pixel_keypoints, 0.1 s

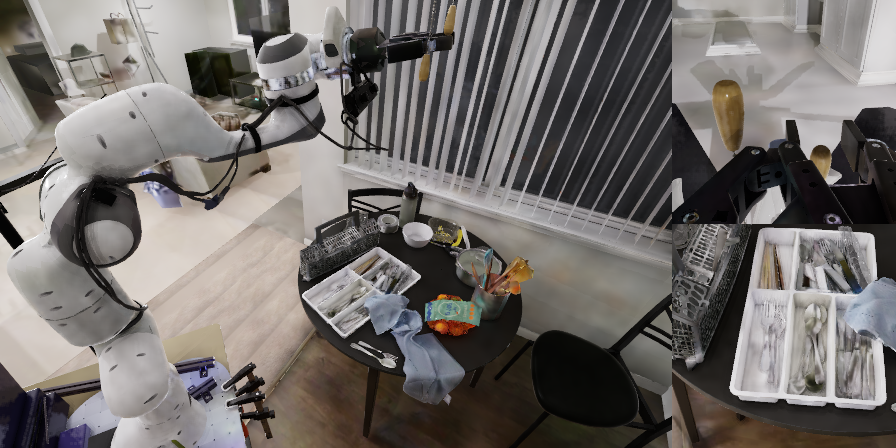R 188 -311 583, 92 7 -38, 35 -57 74, 37. Camera 1229, 0 -79 -61

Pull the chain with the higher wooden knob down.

R543236495609225498612219492
